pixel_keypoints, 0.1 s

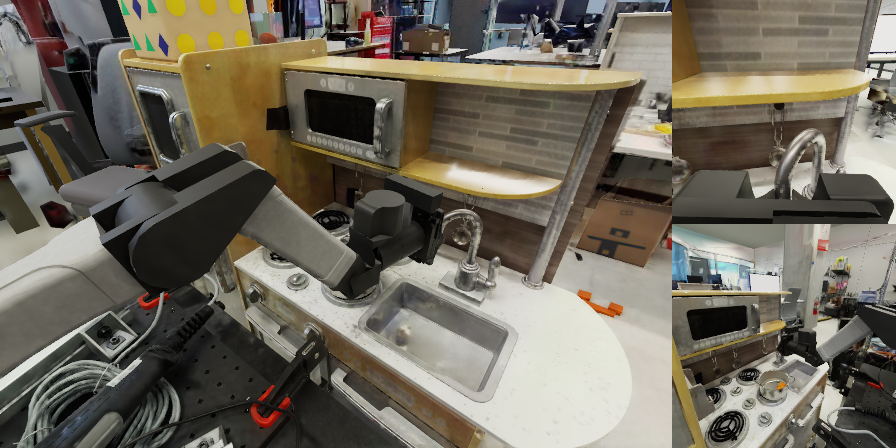R 194 28 626, 76 -31 58, 65 40 -64, 17. Camera 575, -4 -84 -54

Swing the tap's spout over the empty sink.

R566564470600530477618546467
